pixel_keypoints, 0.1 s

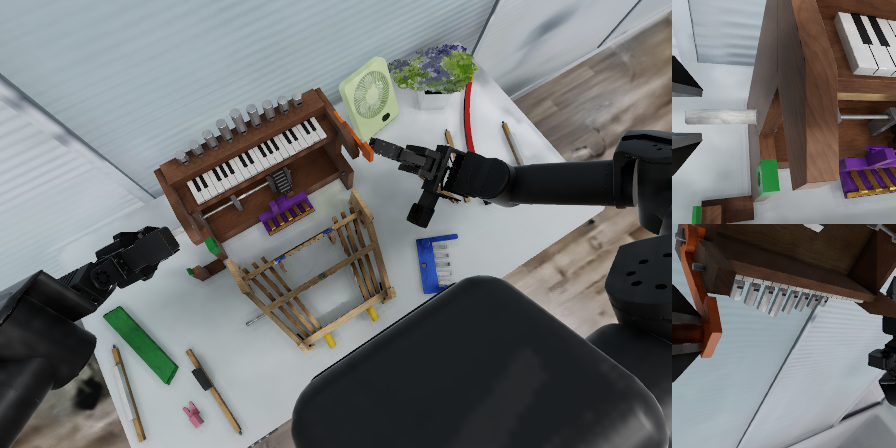R 82 -148 700, -89 -23 -40, 33 28 -90, 14. L -354 35 727, 10 -29 95, 46 86 22, 28. Camera 848, 0 -31 -95

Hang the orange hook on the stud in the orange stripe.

R589416513539389499544391518 L285562500332543501316509499
